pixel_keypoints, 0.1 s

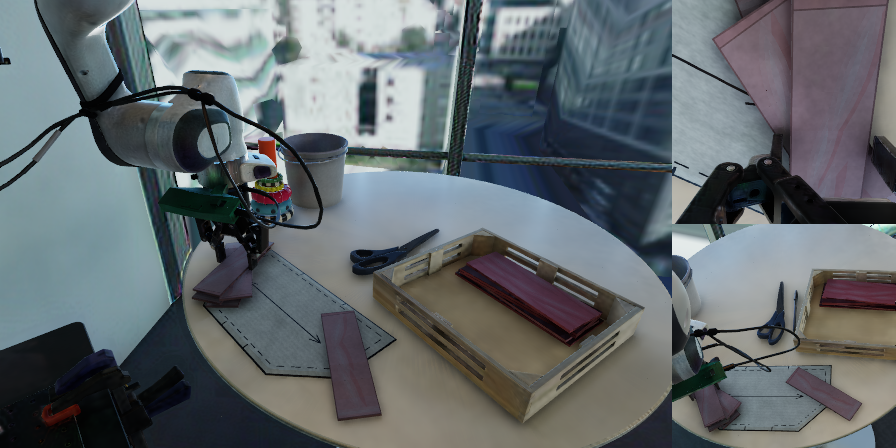R -190 73 797, 0 88 47, -94 -17 31, 66. Camera 463, -1 -88 -47

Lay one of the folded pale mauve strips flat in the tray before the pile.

R394471497414560503389552492
